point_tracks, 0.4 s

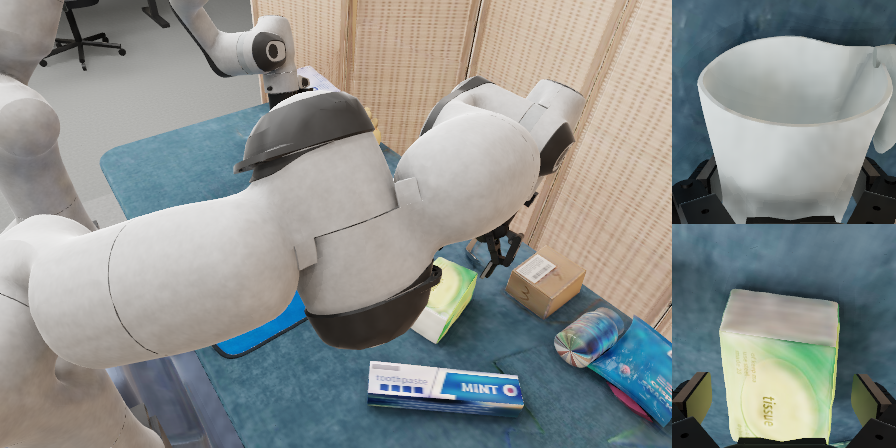R 230 66 848, -34 82 46, 76 53 -37, 85. L -126 -197 1251, 9 93 36, 85 12 -52, 70. Camera 698, 0 -76 -65
0: (494.5, 205.3, 0.793)
1: (437.5, 244.6, 0.867)
2: (487.2, 276.6, 0.828)
10: (283.9, 105.5, 1.208)
11: (302.9, 151.7, 1.228)
12: (276.5, 150.3, 1.274)

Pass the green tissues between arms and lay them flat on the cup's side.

0: (487.7, 213.8, 0.811)
1: (432.5, 251.5, 0.887)
2: (480.8, 283.1, 0.848)
10: (283.0, 105.6, 1.207)
11: (295.9, 151.4, 1.238)
12: (281.4, 150.5, 1.264)
